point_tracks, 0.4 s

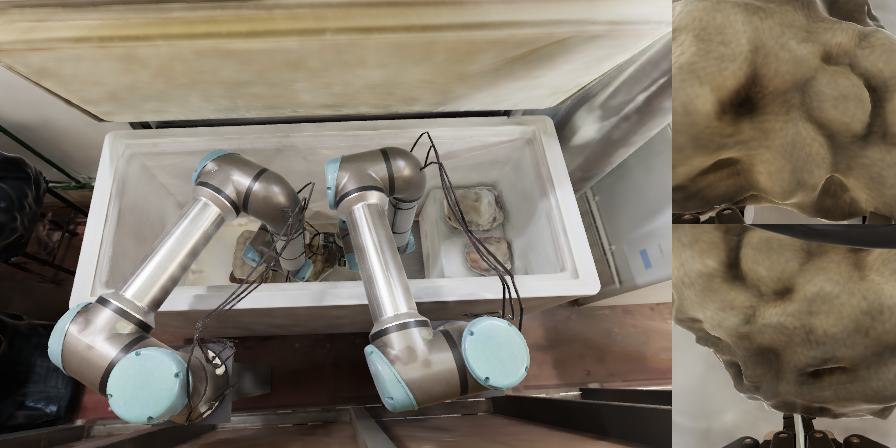R 16 136 1512, -10 49 86, 1 -87 50, 7. L -162 137 1518, 14 53 84, 4 84 -54, 68. Camera 1529, -1 -36 -93
0: (343.5, 245.2, 1.408)
1: (340.0, 262.3, 1.505)
2: (340.1, 255.9, 1.519)
10: (286.7, 244.4, 1.418)
11: (294.1, 269.6, 1.495)
12: (294.4, 249.5, 1.542)

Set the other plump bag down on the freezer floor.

0: (339.7, 246.4, 1.420)
1: (336.1, 263.1, 1.517)
2: (336.1, 256.8, 1.531)
10: (285.9, 244.8, 1.430)
11: (293.7, 269.6, 1.507)
12: (294.1, 249.6, 1.554)
